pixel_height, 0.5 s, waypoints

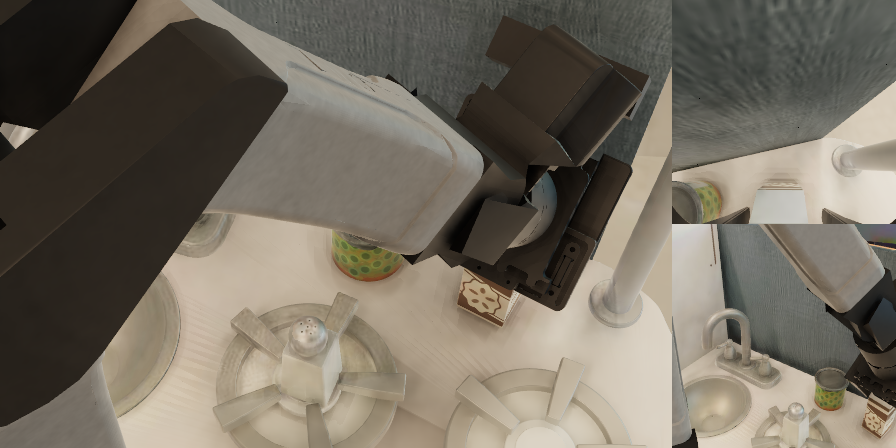R 118 600 375, 33 78 54, 85 0 -52, 62. Camera 672, 0 83 56, 100 0 0

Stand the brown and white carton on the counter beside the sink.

R503259072500500500438
